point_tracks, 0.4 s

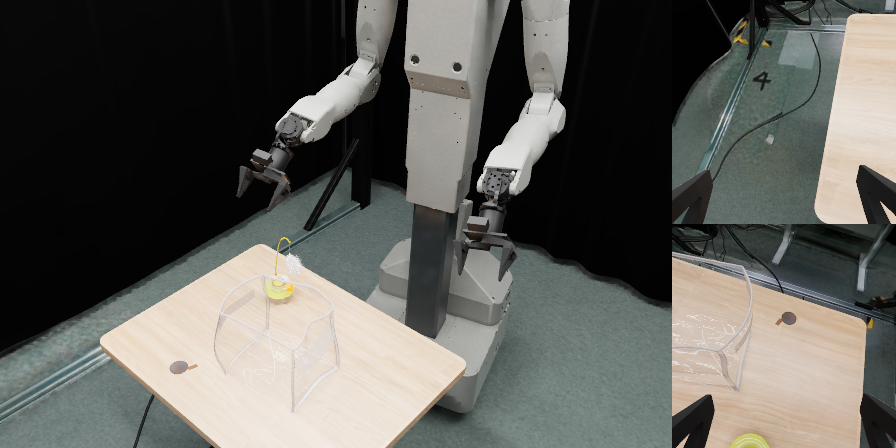R -208 -61 1756, -45 87 -21, -88 -38 28, 89. L 328 111 1553, -25 94 -24, -88 -11 47, 89. Base. Camera 1300, 0 -83 -56
0: (276.9, 160.7, 1.782)
1: (273.4, 208.3, 1.741)
2: (237.5, 192.4, 1.771)
10: (490.4, 223.4, 1.582)
11: (457.2, 269.5, 1.578)
12: (504.1, 276.5, 1.527)
base: (0.000, 0.000, 0.000)

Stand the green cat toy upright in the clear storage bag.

0: (277.0, 160.7, 1.782)
1: (273.5, 208.3, 1.741)
2: (237.5, 192.5, 1.772)
base: (0.020, 0.000, 0.017)
